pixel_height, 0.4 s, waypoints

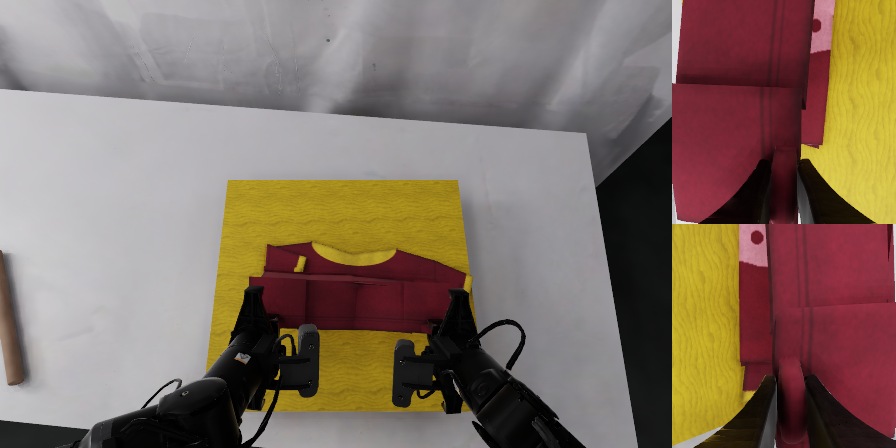R 144 656 130, -12 82 56, 2 -56 83, 13. L -93 651 136, 15 80 58, -3 59 -81, 13. Camera 899, 0 91 42, 100 0 0

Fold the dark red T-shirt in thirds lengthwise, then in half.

R431389173478500501496 L272385176476500501497
